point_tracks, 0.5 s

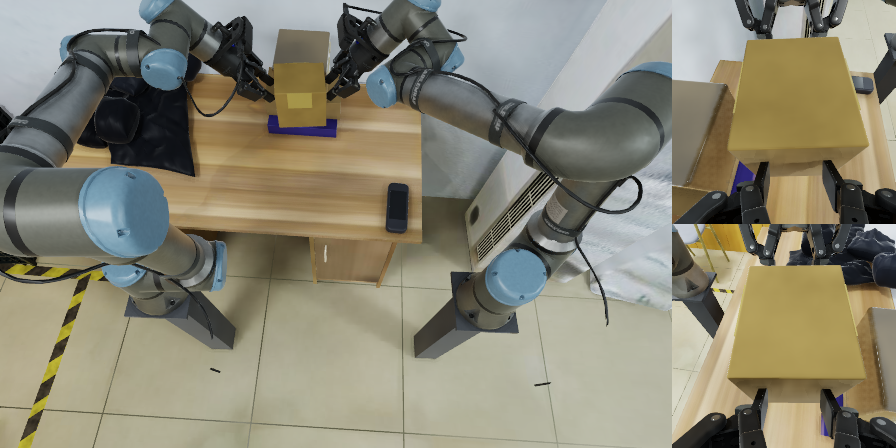R -18 -341 1022, -65 37 66, -7 -90 44, 51. L -164 -334 1014, 62 30 73, 8 90 -43, 50. Camera 1065, 2 -44 -90
0: (362.1, 57.3, 0.943)
1: (329.8, 98.8, 1.007)
2: (328.1, 77.6, 1.038)
10: (231.5, 61.4, 0.927)
11: (270.3, 100.6, 0.999)
12: (270.2, 79.4, 1.029)

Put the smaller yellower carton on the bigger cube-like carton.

0: (362.4, 43.1, 0.921)
1: (328.9, 85.9, 0.985)
2: (327.4, 64.7, 1.016)
10: (230.0, 45.3, 0.906)
11: (269.9, 86.6, 0.977)
12: (270.0, 65.3, 1.008)
